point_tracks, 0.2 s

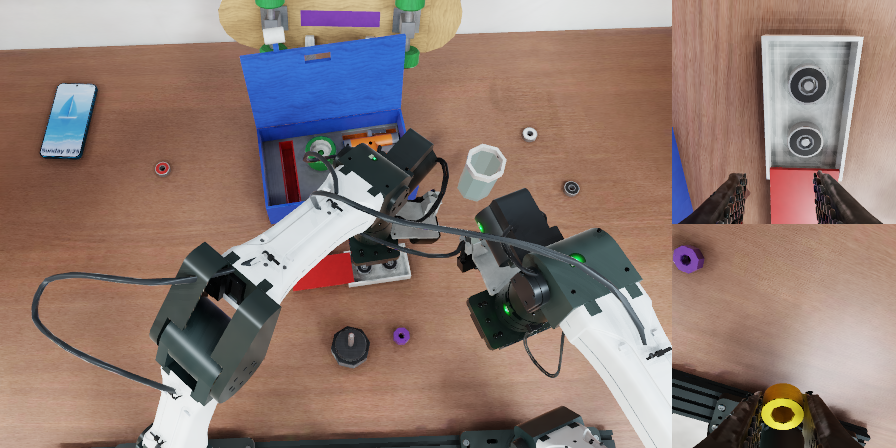R 212 127 727, 0 35 94, 93 -35 13, 18. L 54 30 861, 4 33 94, 14 93 -33, 34. Camera 891, -1 -37 -93
0: (527.9, 301.3, 0.615)
1: (485.6, 327.2, 0.725)
2: (511.5, 316.3, 0.729)
10: (372.0, 217.1, 0.748)
11: (373.7, 260.3, 0.853)
12: (367.9, 227.3, 0.870)

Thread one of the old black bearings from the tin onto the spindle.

0: (528.1, 301.3, 0.615)
1: (491.8, 324.7, 0.726)
2: (505.5, 319.0, 0.728)
10: (369.1, 224.4, 0.764)
11: (368.3, 268.7, 0.866)
12: (363.1, 237.0, 0.886)
